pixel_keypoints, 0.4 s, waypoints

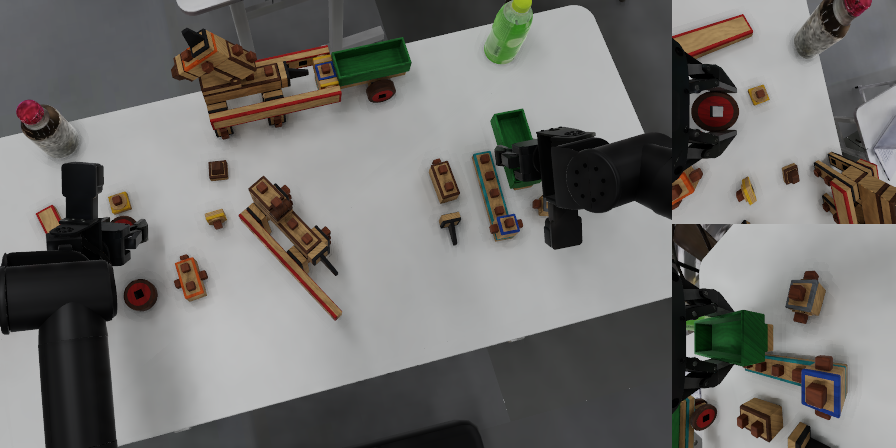R 305 -123 1052, -9 -23 97, -98 19 -5, 52. L -346 5 1026, 3 -24 97, 100 6 -2, 51. Camera 1045, 0 -28 -96

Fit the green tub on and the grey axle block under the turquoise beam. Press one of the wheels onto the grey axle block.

R711400497689382496671386498 L260536500299506501280505500
